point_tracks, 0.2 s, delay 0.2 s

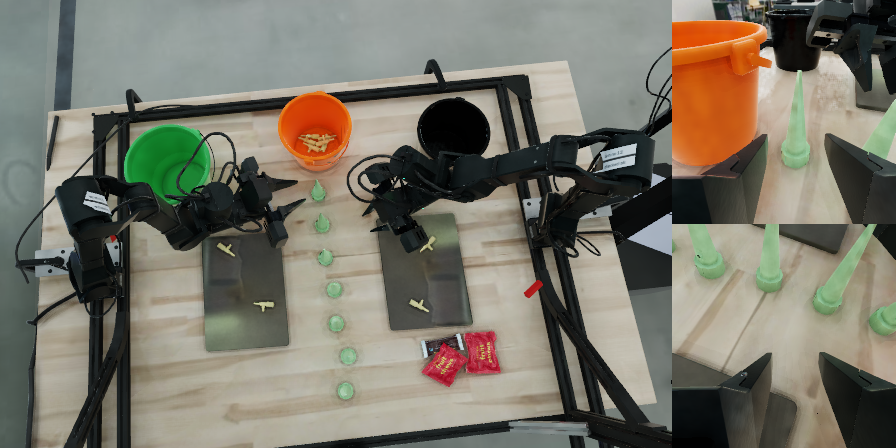R 74 -6 1019, -67 41 62, -45 -89 11, 32. L -82 -65 1022, 88 -31 36, 41 88 -24, 39. Camera 1035, -1 -25 -97
0: (416.0, 195.3, 0.945)
1: (377.1, 232.3, 1.016)
2: (365.8, 210.2, 1.022)
10: (241.7, 209.9, 0.979)
11: (301.9, 204.9, 1.015)
12: (291.0, 180.5, 1.029)

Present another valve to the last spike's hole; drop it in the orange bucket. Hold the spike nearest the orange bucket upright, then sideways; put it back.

0: (418.0, 194.2, 0.941)
1: (381.3, 232.0, 1.016)
2: (369.3, 211.0, 1.021)
10: (242.6, 211.3, 0.985)
11: (302.7, 206.5, 1.020)
12: (291.5, 181.4, 1.034)
